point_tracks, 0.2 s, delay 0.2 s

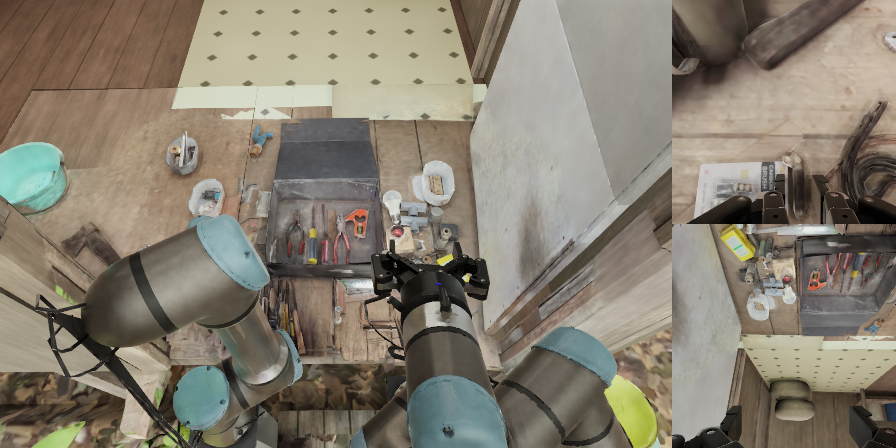R 128 33 594, 10 -46 88, -100 -4 9, 87. L -417 170 1165, -37 51 78, -2 -84 54, 25. Camera 1086, -1 -54 -84
0: (432.4, 297.1, 0.488)
1: (460.7, 248.1, 0.589)
2: (386.6, 245.0, 0.599)
10: (195.4, 265.3, 1.071)
11: (192.6, 275.8, 1.177)
12: (189.9, 290.4, 1.152)

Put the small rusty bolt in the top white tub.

0: (432.4, 297.1, 0.488)
1: (460.7, 248.1, 0.589)
2: (386.6, 244.9, 0.599)
10: (195.4, 265.4, 1.071)
11: (191.9, 279.8, 1.170)
12: (190.7, 286.3, 1.160)
